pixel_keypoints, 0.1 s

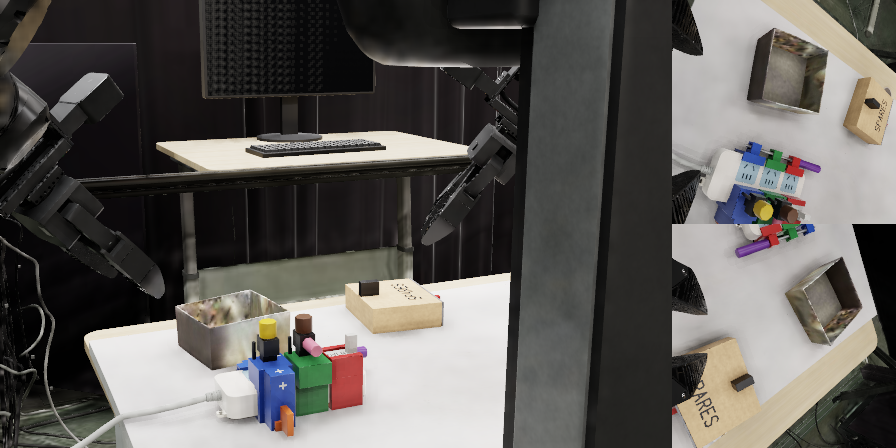R 123 13 1117, -60 75 26, 8 -27 96, 33. L -214 71 919, 48 62 62, 69 17 -70, 92. Camera 400, 0 -98 -21

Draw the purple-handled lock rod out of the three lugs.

R630432470578554455569537453 L244517490345641476300602487
